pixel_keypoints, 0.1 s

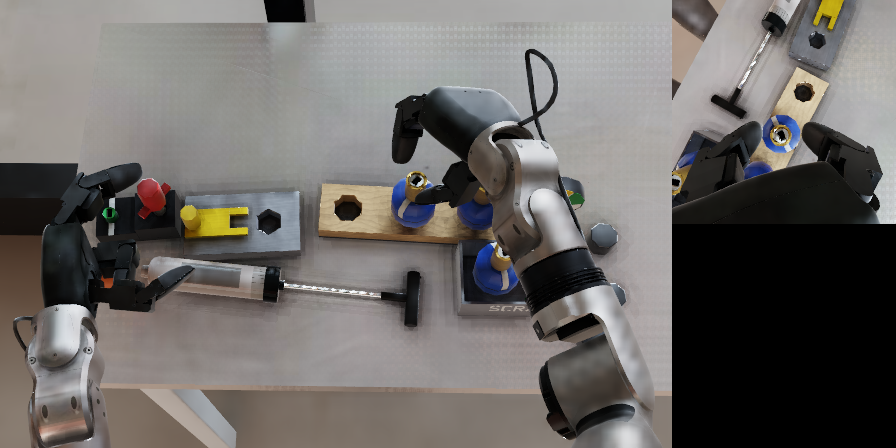R 78 -49 838, -43 52 73, -41 -84 36, 37, tips -13 59 129, -14 105 127, -47 42 59. L -164 -6 778, 87 -45 18, -49 -80 35, 96, tips 17 29 123, 16 142 132, 45 42 56. Camera 865, -3 -39 -92

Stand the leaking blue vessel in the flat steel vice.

R645322512593474509566398511i500500500 L201581500
